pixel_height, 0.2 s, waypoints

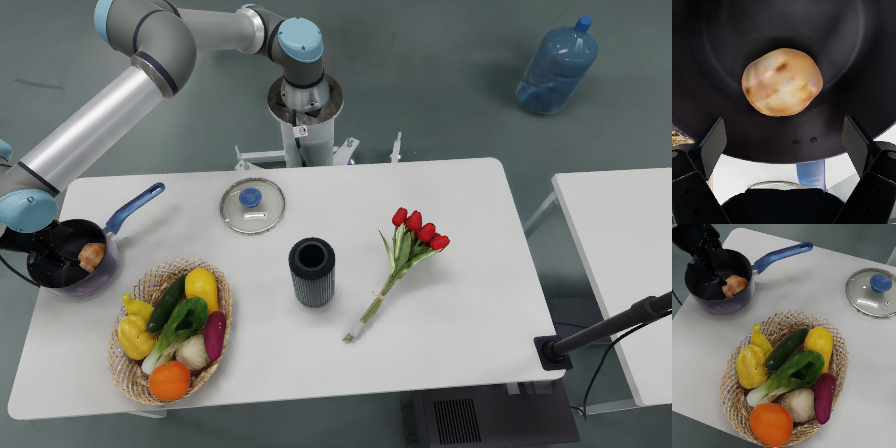R -586 870 405, 35 92 18, -44 -1 90, 88. Camera 960, 1 88 48, 100 -1 0

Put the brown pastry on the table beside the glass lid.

R080251069500500500500
